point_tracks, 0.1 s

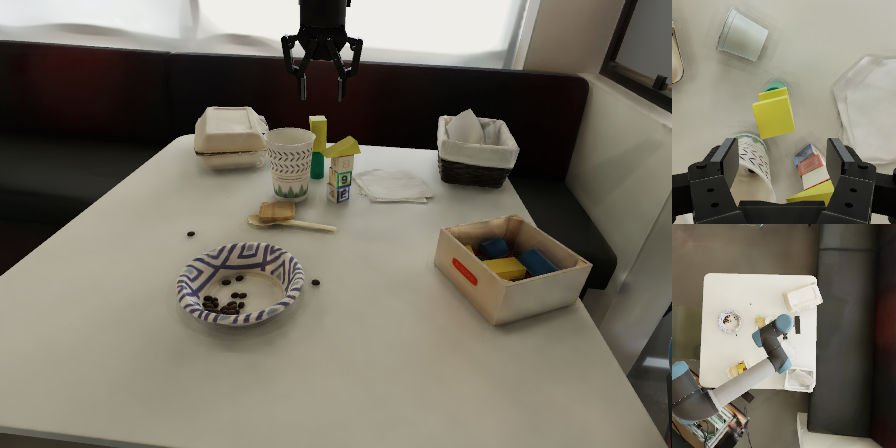R -25 -236 727, -3 85 53, 100 4 0, 55. Camera 355, 3 -85 -52
0: (322.8, 15.8, 0.663)
1: (300.6, 90.4, 0.727)
2: (342.9, 92.1, 0.727)

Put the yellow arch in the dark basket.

0: (318.7, 17.2, 0.675)
1: (297.3, 91.9, 0.731)
2: (338.4, 91.2, 0.745)
